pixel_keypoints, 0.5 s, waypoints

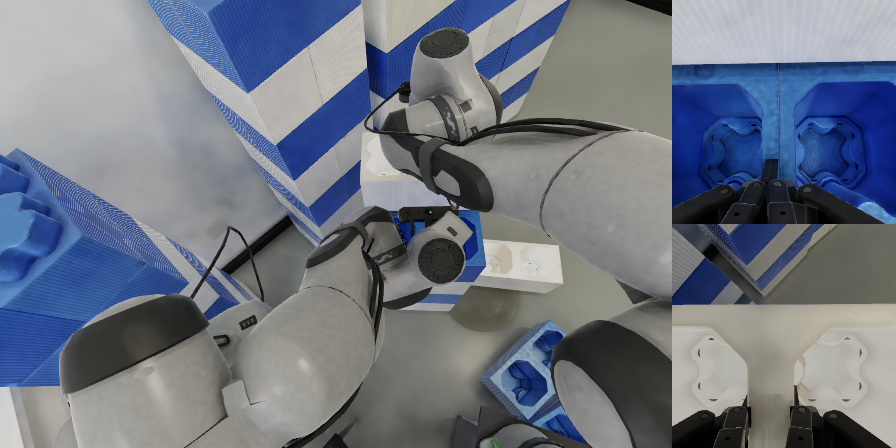R 214 -157 795, 17 30 94, 98 0 -18, 28. L 218 56 833, 18 0 98, 98 0 -18, 0. Camera 1468, -16 -42 -89

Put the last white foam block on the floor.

R597325395586376408595375414 L590537499590532499580531500
